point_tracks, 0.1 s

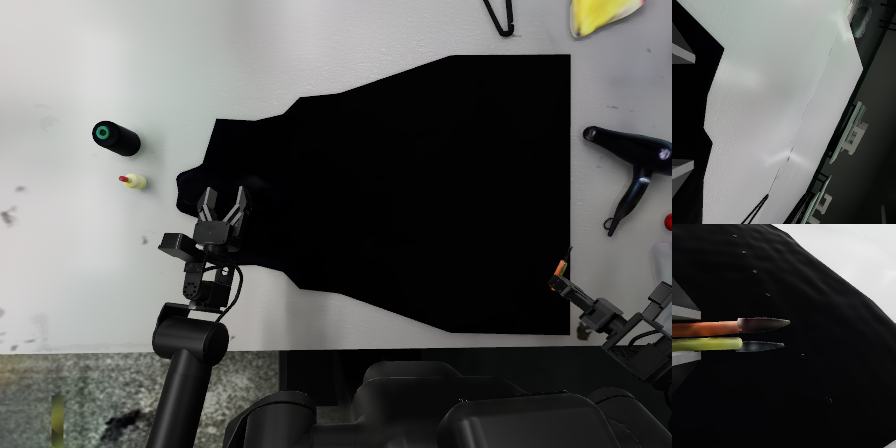R 498 132 855, -53 -58 62, 70 12 71, 25. L -224 -67 792, 11 -95 30, 95 1 -32, 71. Camera 968, 9 0 -100
0: (611.6, 323.1, 0.781)
1: (556.5, 283.0, 0.839)
2: (562.2, 283.2, 0.870)
10: (216.1, 247.4, 0.756)
11: (247.1, 190.9, 0.778)
12: (209.4, 191.9, 0.807)

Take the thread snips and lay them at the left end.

0: (602.0, 314.3, 0.783)
1: (548.6, 275.2, 0.842)
2: (550.9, 274.7, 0.857)
10: (223.3, 244.6, 0.757)
11: (260.6, 191.3, 0.774)
12: (222.7, 187.9, 0.808)
